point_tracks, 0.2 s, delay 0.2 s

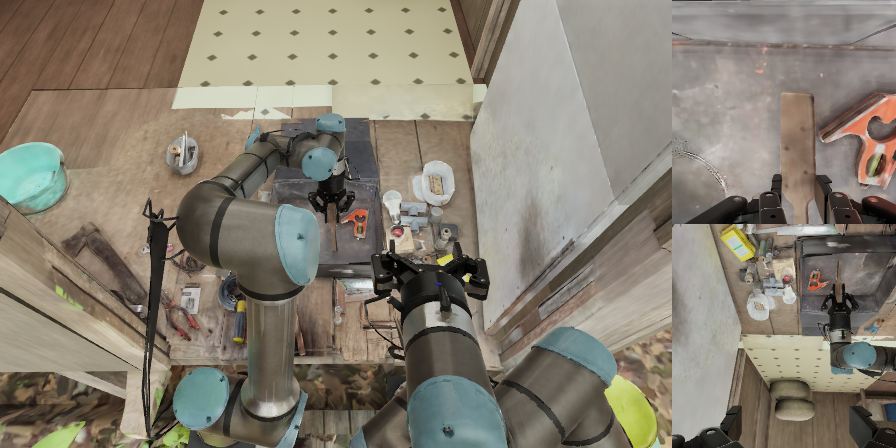R 128 33 594, 10 -46 88, -100 -4 9, 87. L -12 -18 1218, 1 77 64, 100 -1 0, 30. Camera 1086, -1 -54 -84
0: (432.4, 297.1, 0.488)
1: (460.7, 248.1, 0.589)
2: (386.6, 245.0, 0.599)
10: (331.3, 184.9, 1.141)
11: (340.4, 218.0, 1.217)
12: (323.7, 218.2, 1.218)

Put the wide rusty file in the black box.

10: (331.8, 194.2, 1.161)
11: (335.7, 226.3, 1.237)
12: (329.2, 226.4, 1.237)
